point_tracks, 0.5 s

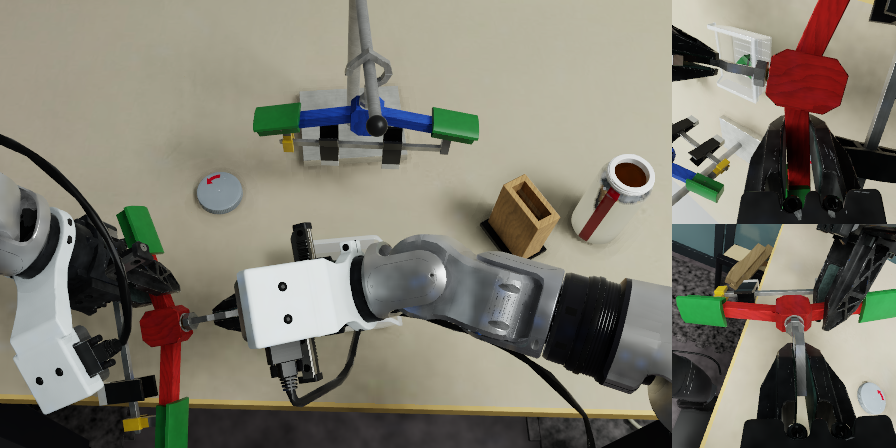R -86 72 540, -89 21 40, -18 -98 10, 5. L -147 56 573, 53 34 78, -82 44 37, 14. Camera 670, 0 -46 -89
0: (364.9, 288.8, 0.492)
1: (229.9, 330.2, 0.539)
2: (224.7, 299.1, 0.541)
10: (37.3, 245.6, 0.480)
11: (147.2, 298.2, 0.579)
12: (176.4, 281.9, 0.567)

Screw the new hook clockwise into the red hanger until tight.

0: (366.8, 290.9, 0.494)
1: (226.7, 366.9, 0.524)
2: (233.4, 268.2, 0.561)
10: (38.0, 244.7, 0.479)
11: (153.9, 294.3, 0.576)
12: (171.1, 284.7, 0.569)
